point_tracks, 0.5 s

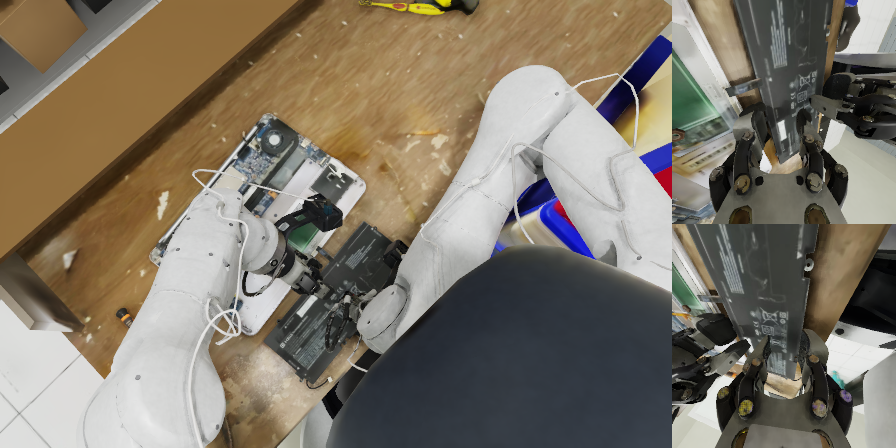R 36 149 965, -20 4 98, 75 65 13, 39. L -29 103 972, 51 40 76, 59 48 -65, 39. Camera 1002, 0 -21 -98
0: (376.3, 321.5, 0.847)
1: (344.2, 301.2, 0.961)
2: (370.2, 323.3, 0.969)
10: (277.6, 259.7, 0.881)
11: (329.3, 294.5, 0.953)
12: (309.4, 275.6, 0.991)

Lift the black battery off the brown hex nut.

0: (377.8, 323.7, 0.852)
1: (345.5, 302.8, 0.965)
2: (369.9, 323.7, 0.973)
10: (278.5, 258.5, 0.885)
11: (330.3, 293.5, 0.955)
12: (312.1, 275.6, 0.993)
